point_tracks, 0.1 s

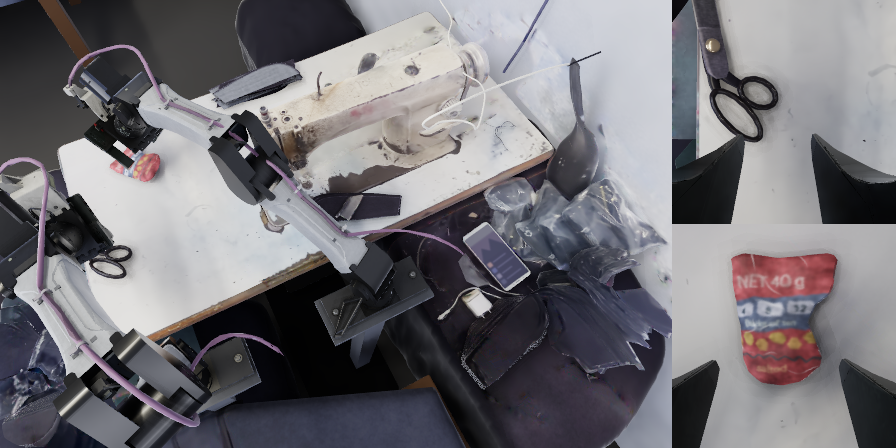R -445 -164 964, -55 17 82, 44 -78 45, 86. L -438 27 779, -23 -29 93, 88 -47 7, 47. Camera 857, -1 -44 -90
0: (147.5, 132.4, 0.866)
1: (121.5, 167.6, 0.940)
2: (152.2, 134.6, 0.988)
10: (71.4, 263.6, 0.668)
11: (110.8, 230.2, 0.781)
12: (76.8, 247.7, 0.777)

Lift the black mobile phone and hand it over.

0: (146.4, 121.7, 0.817)
1: (118.1, 153.0, 0.896)
2: (156.9, 122.3, 0.941)
10: (71.6, 263.7, 0.668)
11: (111.0, 230.2, 0.782)
12: (76.9, 247.8, 0.777)
